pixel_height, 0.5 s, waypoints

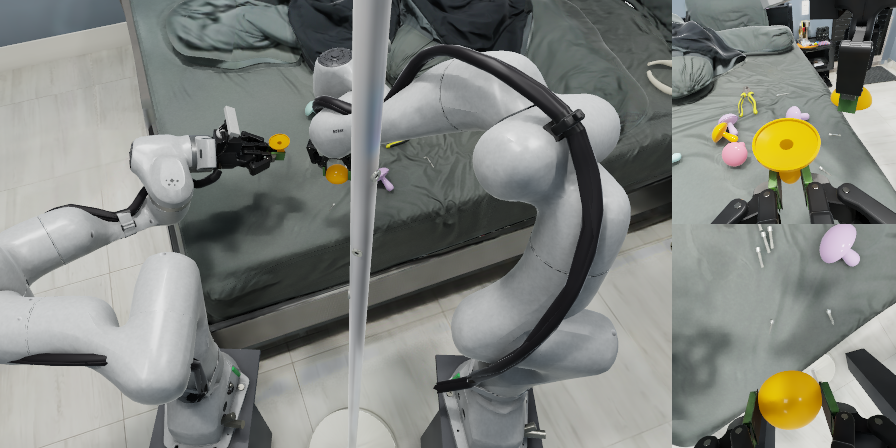R -10 954 784, 0 100 0, 98 0 -21, 57. L -157 945 845, 91 31 29, 31 -3 -95, 21. Camera 1138, -1 83 55, 100 1 0

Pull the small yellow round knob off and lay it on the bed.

R345202079501474500460 L279152193500500500480
